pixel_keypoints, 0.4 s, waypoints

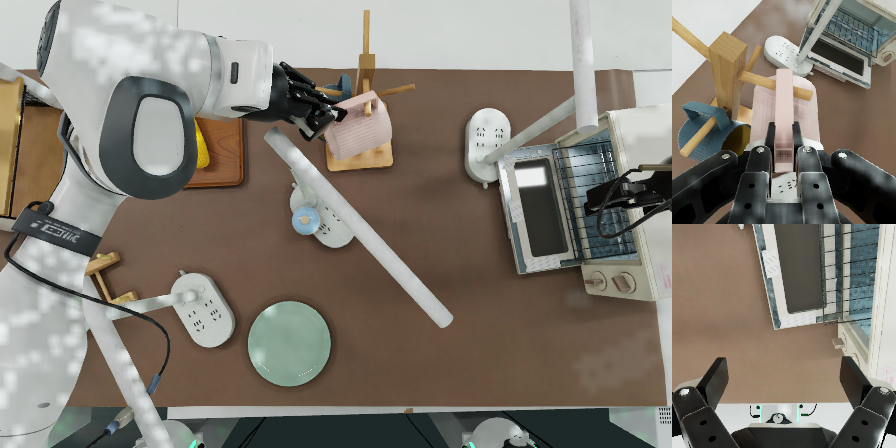R 432 -21 567, 0 25 97, 100 1 0, 88. L -1 -171 555, 71 -3 70, 41 83 -38, 15. Camera 864, 0 -11 -99

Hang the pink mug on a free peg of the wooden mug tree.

L434300503502334511497320500
